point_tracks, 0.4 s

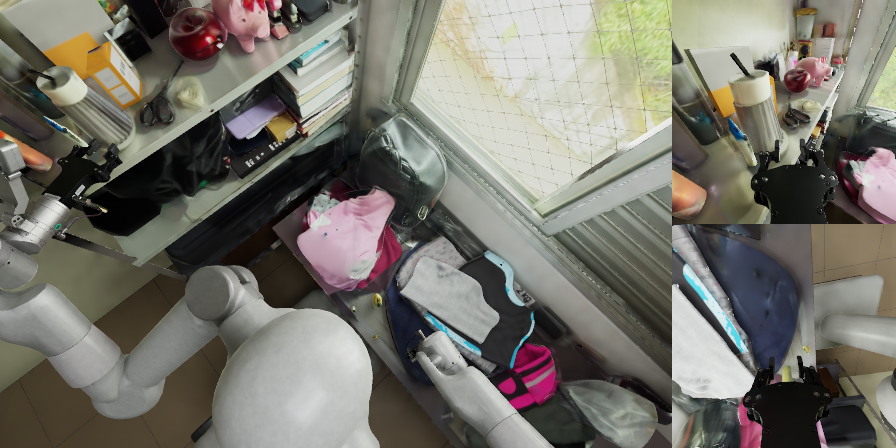R 238 365 963, 0 31 95, -84 52 -16, 36. L -460 -146 643, 25 -82 51, 96 25 -7, 33. Camera 1201, 0 -31 -95
0: (427.5, 350.2, 0.849)
1: (424.4, 342.2, 0.968)
2: (409.3, 353.3, 0.959)
10: (60.4, 197.1, 0.581)
11: (114.6, 152.9, 0.641)
12: (90.1, 146.5, 0.645)

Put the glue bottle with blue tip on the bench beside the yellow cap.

0: (427.5, 350.1, 0.849)
1: (424.5, 342.1, 0.968)
2: (409.2, 353.3, 0.959)
10: (50.5, 197.5, 0.577)
11: (104.3, 151.8, 0.637)
12: (78.3, 146.2, 0.640)
